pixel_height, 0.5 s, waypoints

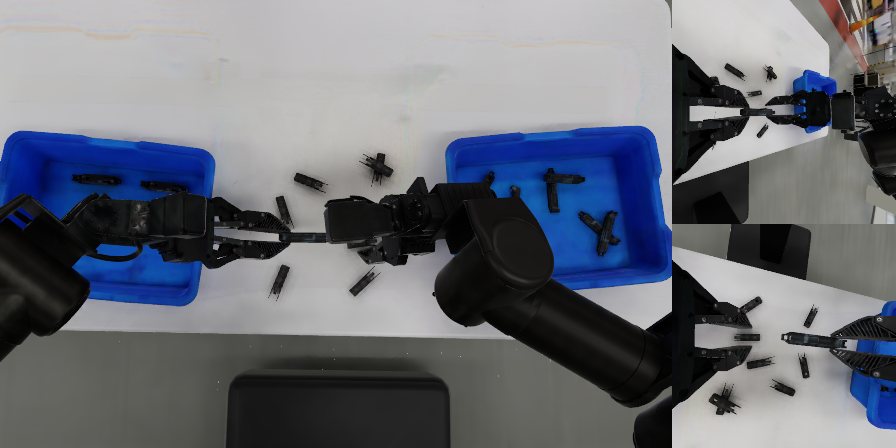R 48 810 93, -34 94 -4, -11 0 99, 29. L -80 736 88, 79 62 0, 0 1 -100, 13. Camera 851, 0 99 14, 100 0 0

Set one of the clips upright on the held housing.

R365242013500500500501 L278237115500500500487
